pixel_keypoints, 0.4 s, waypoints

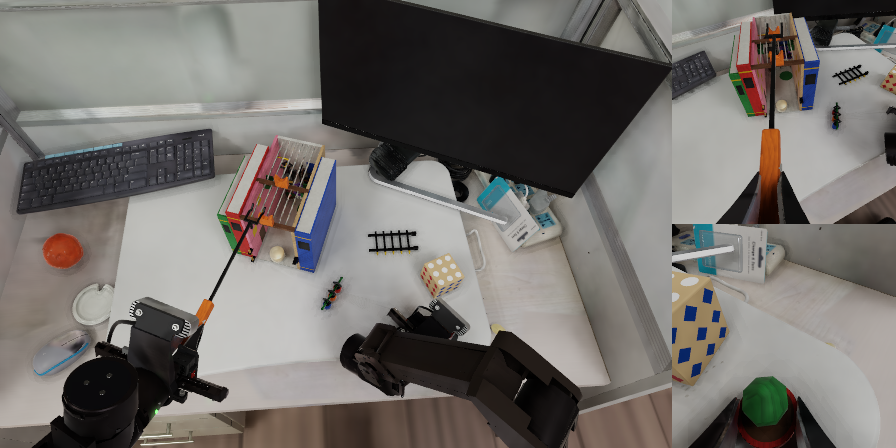R 209 193 856, 69 -30 66, 65 66 -37, 37. L -192 143 613, 28 -45 85, 94 30 -15, 14. Camera 851, 0 -49 -87

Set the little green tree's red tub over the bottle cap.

R574698480602637480621665484 L301761500364661502352654499
